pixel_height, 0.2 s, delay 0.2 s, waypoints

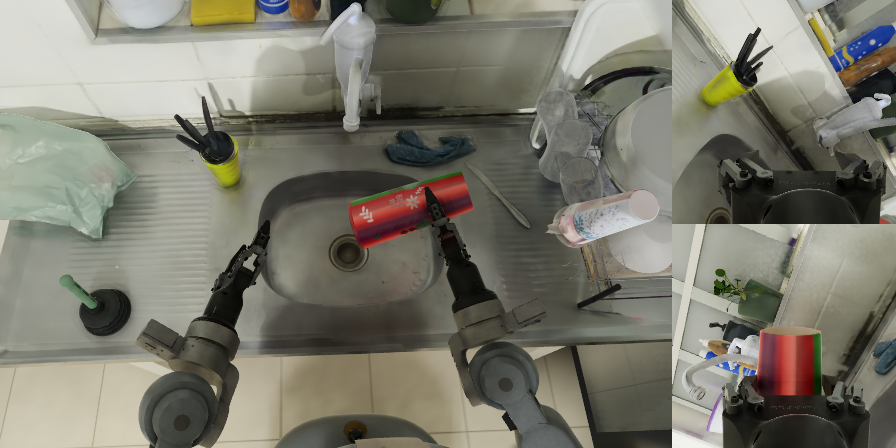R 160 716 369, -27 -2 96, 35 93 12, 73. L -134 738 313, 21 26 94, 53 -84 11, 92. Camera 955, 0 91 41, 100 0 0

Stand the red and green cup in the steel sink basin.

R425194230493503513489 L285234216500502478502
